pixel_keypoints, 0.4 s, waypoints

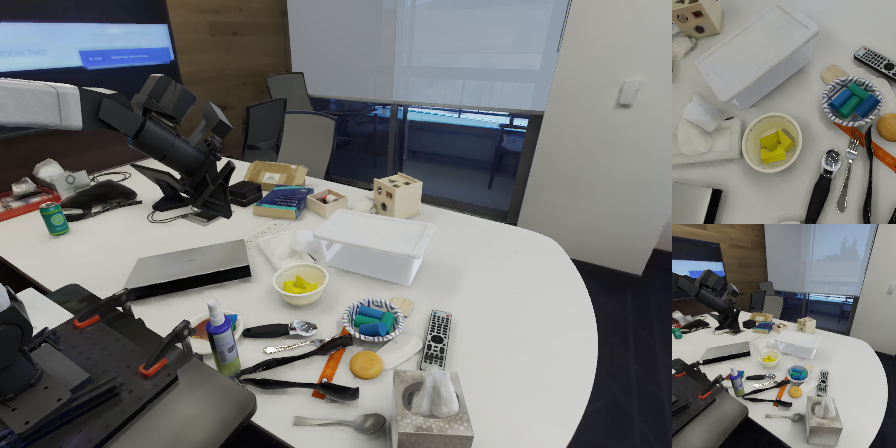R -225 -39 698, 59 39 70, 45 56 -70, 73. Camera 648, -3 -89 -46

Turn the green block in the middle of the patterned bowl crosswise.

R368461543421494513414542506
